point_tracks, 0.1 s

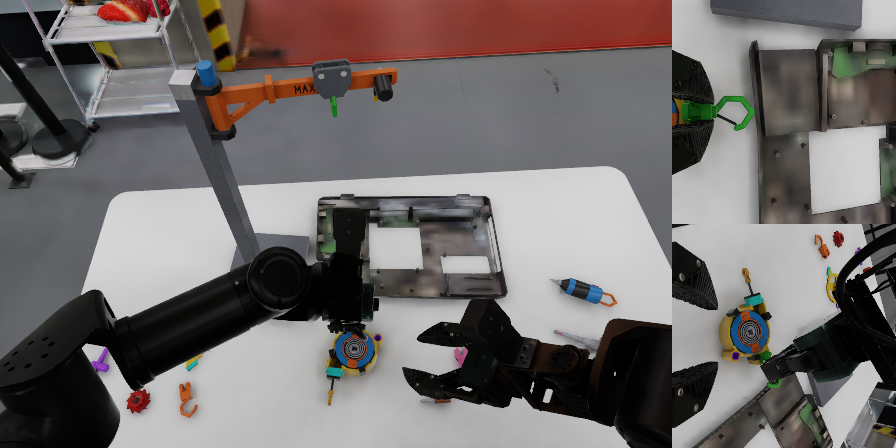R 122 204 726, -61 9 79, 51 -72 47, 51. L 31 162 850, 9 30 95, 99 3 -10, 15. Camera 845, -5 -56 -82
0: (479.4, 366.5, 0.631)
1: (404.1, 374.7, 0.709)
2: (423.4, 336.0, 0.743)
10: (349.1, 303.6, 0.736)
11: (362.5, 313.2, 0.848)
12: (343.6, 312.2, 0.852)

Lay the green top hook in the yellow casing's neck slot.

0: (479.4, 366.6, 0.631)
1: (404.2, 374.7, 0.709)
2: (423.5, 336.1, 0.743)
10: (349.2, 304.3, 0.738)
11: (358.5, 313.6, 0.851)
12: (347.6, 313.0, 0.853)
